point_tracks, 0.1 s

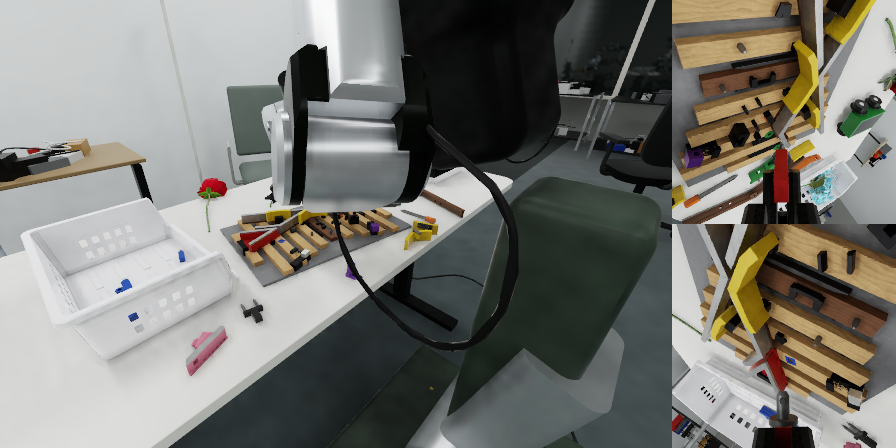R -12 -88 795, -64 69 34, 63 72 -29, 10. L -34 -95 731, 8 33 94, -61 -73 31, 16. Camera 447, 0 -88 -48
0: (362.7, 153.5, 0.754)
1: (327.5, 185.6, 0.799)
2: (334.8, 193.7, 0.791)
10: (313.7, 156.1, 0.618)
11: (316.7, 178.1, 0.736)
12: (326.0, 188.7, 0.725)

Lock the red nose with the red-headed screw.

0: (362.2, 153.1, 0.755)
1: (328.2, 186.5, 0.798)
2: (333.1, 191.9, 0.792)
10: (314.0, 156.9, 0.621)
11: (316.9, 178.6, 0.740)
12: (326.0, 189.0, 0.729)
